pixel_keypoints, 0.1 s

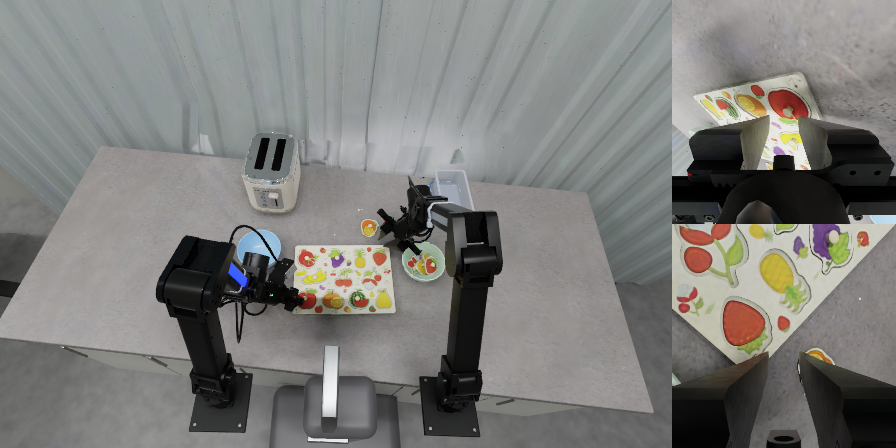R 140 52 1103, -50 37 78, -68 -73 -9, 24. L -109 210 1032, 58 28 76, -76 -13 63, 30. Camera 1037, 2 -52 -86

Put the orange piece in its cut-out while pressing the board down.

R570496509550529506540508513 L428606499455605500468619492
